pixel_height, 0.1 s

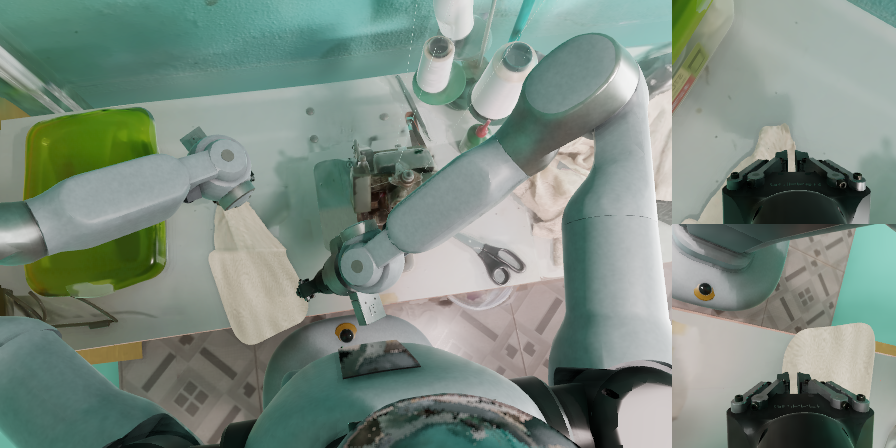R -70 968 89, -43 90 -8, -82 -43 -37, 9. L -212 964 306, -12 97 21, 79 -4 62, 9. Camera 981, 0 97 23, 100 0 0

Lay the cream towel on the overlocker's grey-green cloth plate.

R301293013500500500491 L235190017500501499491
